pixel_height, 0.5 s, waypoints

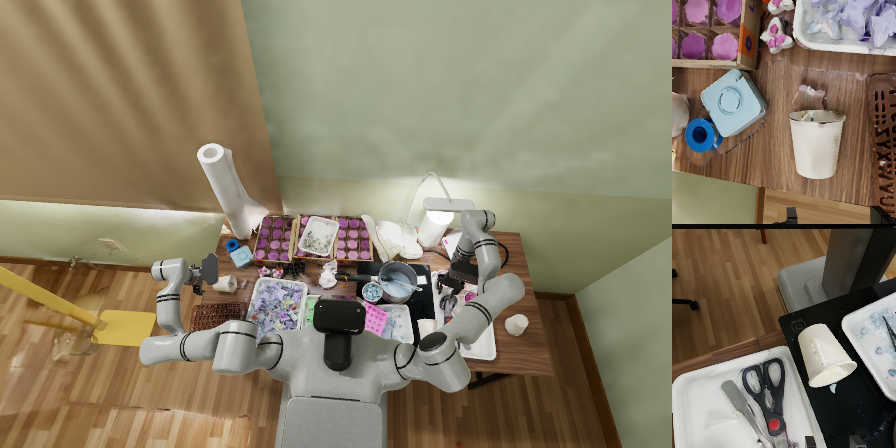R 395 1146 434, -8 95 -31, -93 5 37, 32. L -479 1214 499, -7 95 30, 1 30 -95, 66. Camera 1347, 1 85 53, 100 -1 0

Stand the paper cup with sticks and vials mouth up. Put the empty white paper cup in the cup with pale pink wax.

R439313132492479501501 L213283069500500499500
